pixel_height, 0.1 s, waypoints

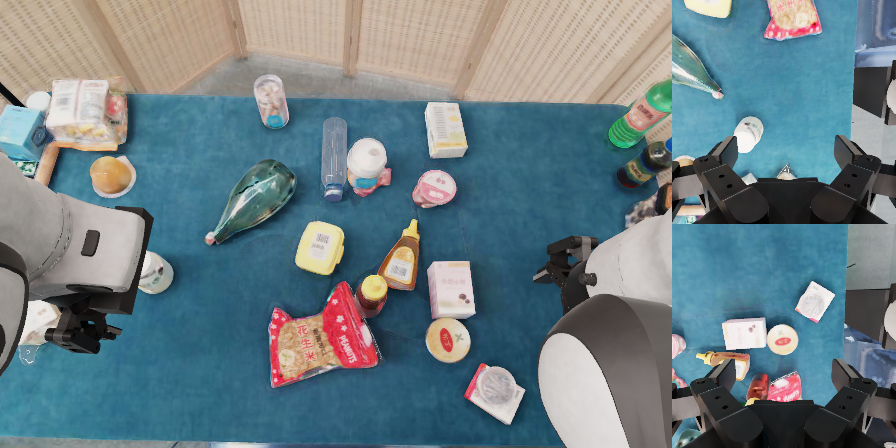R 258 517 91, -2 100 1, -6 1 -100, 85. L -243 514 120, 0 100 1, -6 1 -100, 85. Camera 829, 2 93 37, 100 -2 0

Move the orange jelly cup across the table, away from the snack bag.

L109253291500511500500
